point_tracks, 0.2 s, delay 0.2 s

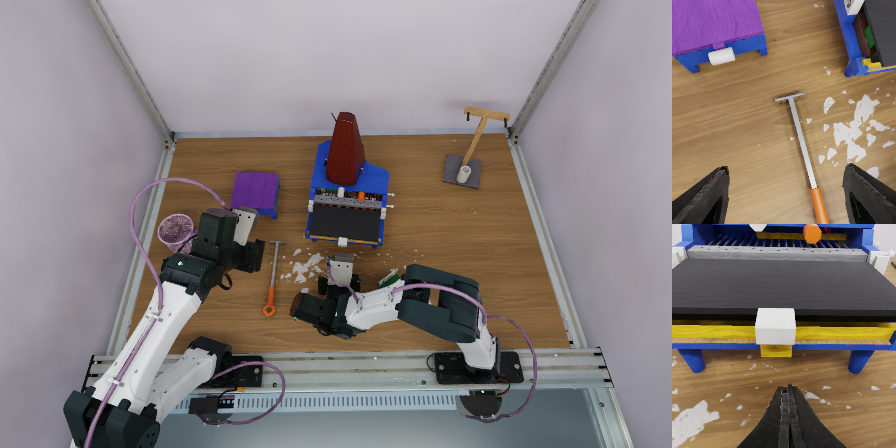R 19 95 974, 13 -72 68, 99 9 -10, 0. L -201 48 879, 18 -15 97, 96 23 -14, 60. Camera 968, -1 -50 -87
0: (337.2, 301.1, 0.892)
1: (339.4, 260.6, 0.975)
2: (347.2, 261.3, 0.973)
10: (225.3, 256.8, 0.762)
11: (265.4, 249.0, 0.873)
12: (233.1, 240.6, 0.884)

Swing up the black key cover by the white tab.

0: (335.9, 288.7, 0.902)
1: (337.3, 249.8, 0.986)
2: (344.9, 250.6, 0.985)
10: (225.2, 256.8, 0.762)
11: (265.2, 248.9, 0.873)
12: (233.1, 240.6, 0.884)
